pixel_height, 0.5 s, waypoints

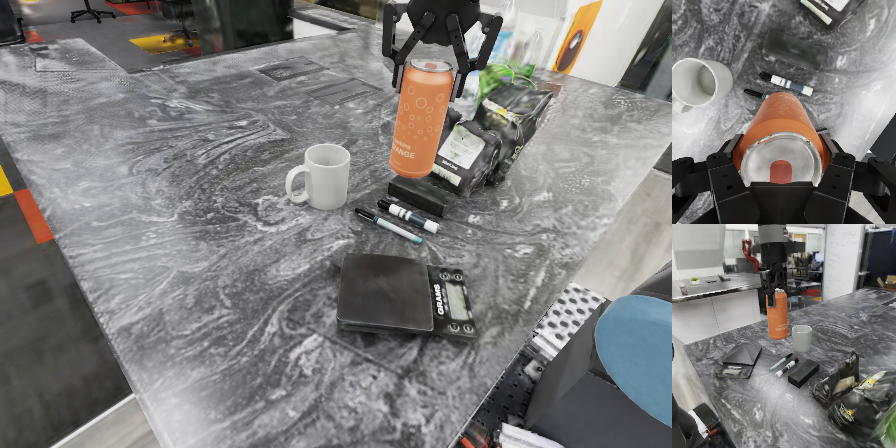R 130 172 486, 0 100 0, 95 0 -31, 62. Camera 427, 3 65 76, 100 -5 0

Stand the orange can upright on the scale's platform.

R412165221501530501460
